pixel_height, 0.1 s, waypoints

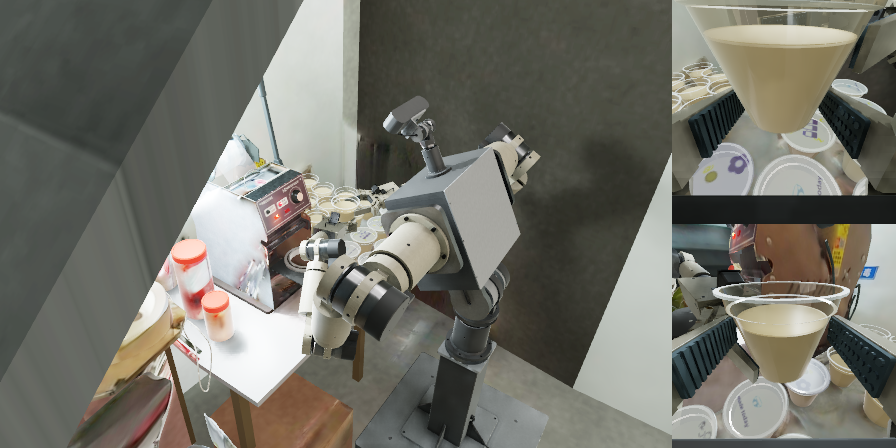R 48 893 1404, -92 11 -38, -38 0 93, 70. L 31 932 1394, 36 25 90, 93 -2 -37, 60. Camera 1117, 0 56 83, 100 0 0

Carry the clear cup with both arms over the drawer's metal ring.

R350211224500500500496 L345222185500500500490
